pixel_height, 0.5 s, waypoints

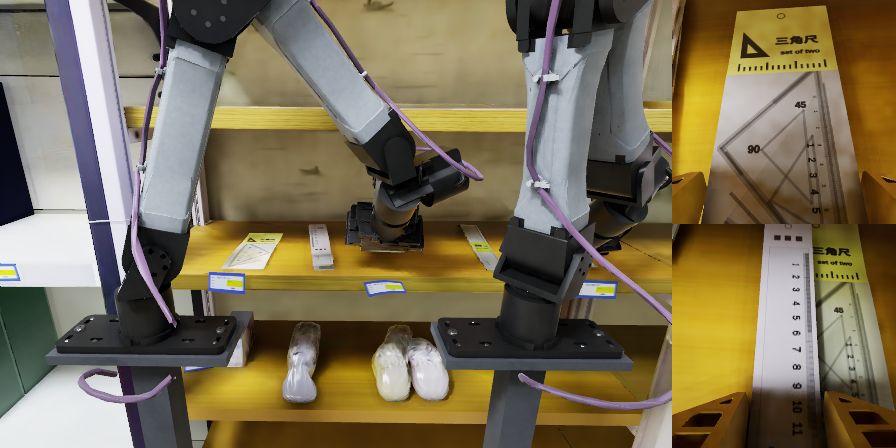R 392 260 646, 2 66 75, 100 -7 3, 34. L 79 241 649, -3 65 76, 100 8 -3, 73. Camera 282, 0 31 95, 100 0 0

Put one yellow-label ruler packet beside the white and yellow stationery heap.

R556246029506499499496 L388241033505500495496
